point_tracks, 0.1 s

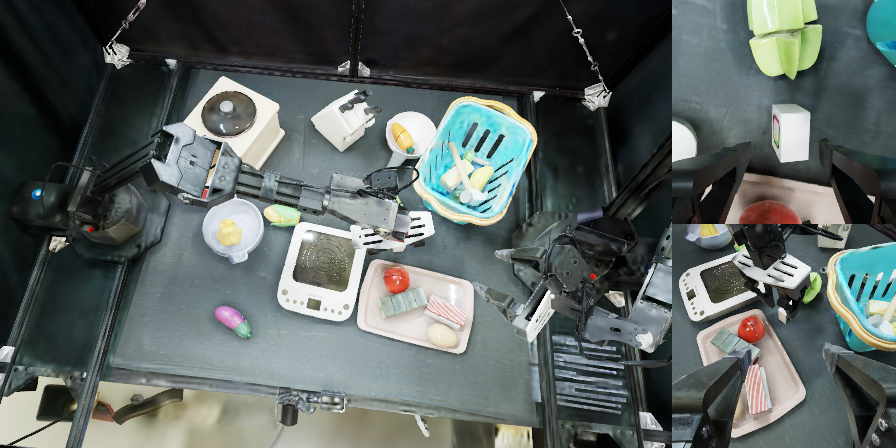R 254 77 709, -67 -34 66, 64 -71 30, 60. L 124 41 887, 20 20 96, 97 -18 -17, 50. Camera 877, 2 -36 -93
0: (565.1, 304.3, 0.630)
1: (477.1, 289.0, 0.697)
2: (503.4, 252.9, 0.721)
10: (391.8, 233.4, 0.772)
11: (413.4, 241.1, 0.881)
12: (379.6, 246.8, 0.893)

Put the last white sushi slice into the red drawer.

0: (565.0, 304.3, 0.631)
1: (477.0, 289.1, 0.697)
2: (503.5, 252.7, 0.721)
10: (391.2, 231.6, 0.785)
11: (411.4, 239.2, 0.896)
12: (378.1, 244.9, 0.906)
